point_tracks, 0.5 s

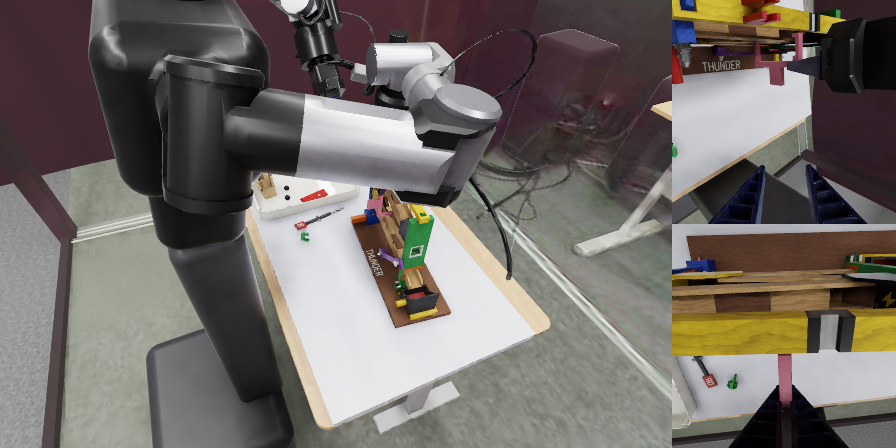R 101 -74 865, 0 69 73, 26 70 -66, 8. L 6 -201 864, 30 95 6, 17 0 -99, 32. Camera 821, 0 -69 -72
0: (386.5, 145.6, 0.778)
1: (379.2, 186.6, 0.875)
2: (383.4, 194.7, 0.856)
10: (322.4, 80.9, 0.857)
11: (341.0, 130.8, 0.838)
12: (336.8, 136.1, 0.889)

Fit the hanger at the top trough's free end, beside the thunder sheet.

0: (389.0, 144.6, 0.764)
1: (381.9, 187.5, 0.858)
2: (385.1, 193.4, 0.845)
10: (322.4, 80.8, 0.857)
11: (341.1, 130.7, 0.838)
12: (336.8, 136.1, 0.889)
